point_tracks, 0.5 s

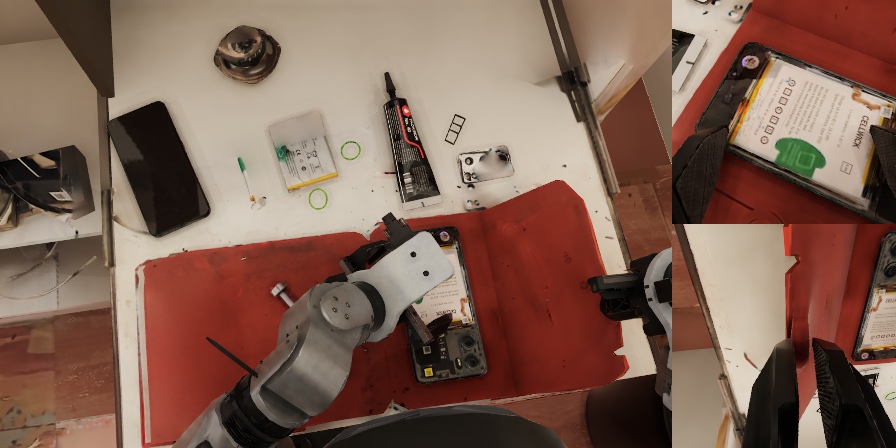R 250 73 572, -13 24 96, -99 8 -15, 9. L 94 62 675, 60 -13 79, 53 80 -27, 81. Camera 688, 0 -31 -95
0: (709.3, 285.3, 0.456)
1: (632.1, 303.9, 0.574)
2: (601.7, 307.0, 0.569)
10: (359.8, 309.5, 0.581)
11: (452.9, 323.1, 0.662)
12: (398.2, 243.5, 0.689)

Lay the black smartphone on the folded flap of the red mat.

0: (651.8, 288.3, 0.433)
1: (567.6, 308.4, 0.549)
2: (546.6, 310.4, 0.544)
10: (314.7, 291.0, 0.560)
11: (412.2, 284.8, 0.648)
12: (338.6, 219.4, 0.672)
